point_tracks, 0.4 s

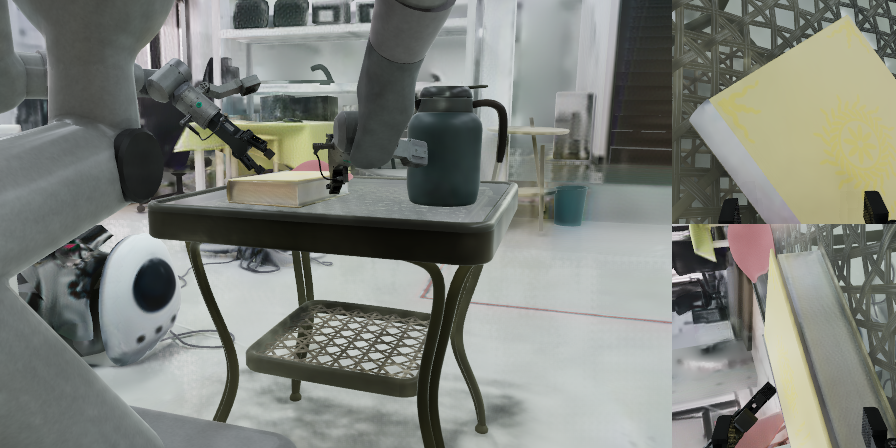R -9 -109 1115, -20 9 98, 6 99 -8, 70. L -155 -134 1270, 77 64 8, 37 -34 -86, 70. Camera 500, 0 -98 -18
0: (345.0, 151.7, 0.998)
1: (329.8, 141.5, 1.119)
2: (332.6, 189.2, 1.112)
10: (218.6, 124.0, 1.261)
11: (268.6, 151.4, 1.231)
12: (257.4, 169.7, 1.309)

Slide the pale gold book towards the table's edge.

0: (327.4, 156.7, 1.008)
1: (314.3, 145.9, 1.129)
2: (316.7, 193.4, 1.122)
10: (227.5, 134.2, 1.254)
11: (277.8, 161.9, 1.223)
12: (266.0, 180.0, 1.301)
